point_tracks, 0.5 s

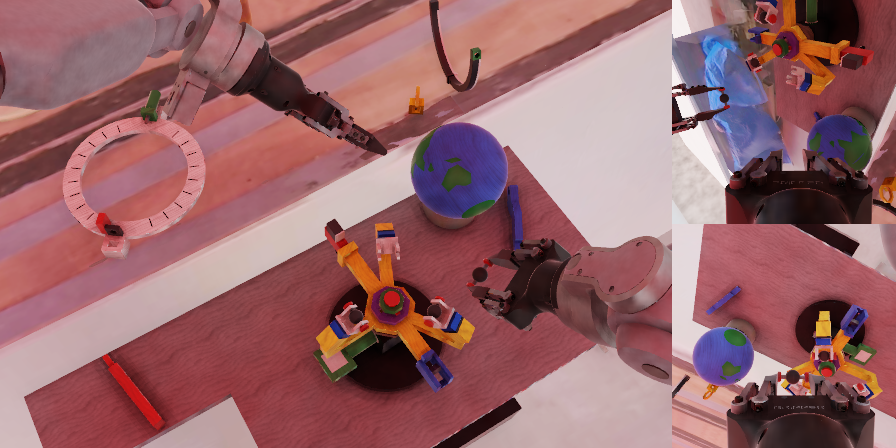R 167 59 796, -30 -1 96, -57 80 -17, 37. L 46 -91 849, 78 43 45, -36 -28 89, 24. Camera 882, 0 -46 -89
0: (546.0, 285.8, 0.681)
1: (497.7, 255.5, 0.801)
2: (470.4, 296.8, 0.791)
10: (293.6, 96.5, 0.794)
11: (366.8, 144.8, 0.868)
12: (381.9, 151.8, 0.829)

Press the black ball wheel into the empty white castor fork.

0: (458.1, 307.2, 0.703)
1: (429.5, 260.8, 0.815)
2: (413.3, 266.6, 0.814)
10: (293.6, 96.4, 0.794)
11: (366.8, 144.7, 0.869)
12: (382.0, 151.7, 0.829)
